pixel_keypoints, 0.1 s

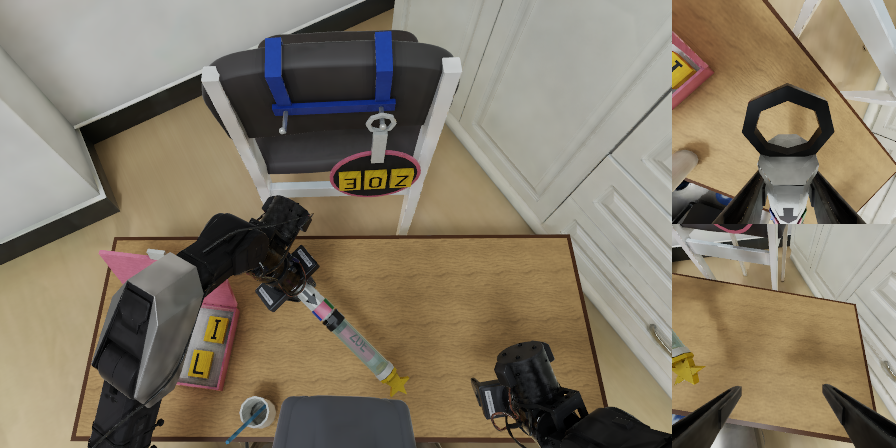R 266 249 742, 0 0 100, 98 -18 0, 79. L -58 120 831, 33 40 86, 71 -71 6, 32. Camera 1276, -2 -41 -91

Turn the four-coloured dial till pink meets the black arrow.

R720765485653730488718729486 L441560484479569489463590496
